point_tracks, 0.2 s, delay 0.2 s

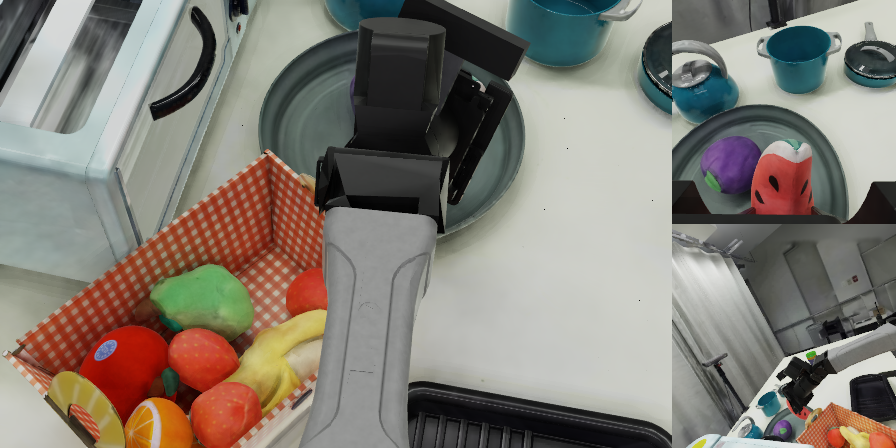R 81 -66 852, 35 -34 87, 86 47 -17, 41. Camera 777, 0 -53 -85
0: (387.7, 190.6, 0.747)
1: (399.5, 131.4, 0.857)
2: (461.8, 164.0, 0.847)

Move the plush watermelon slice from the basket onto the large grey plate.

0: (390.0, 196.5, 0.781)
1: (419.2, 148.1, 0.888)
2: (439.1, 158.2, 0.885)
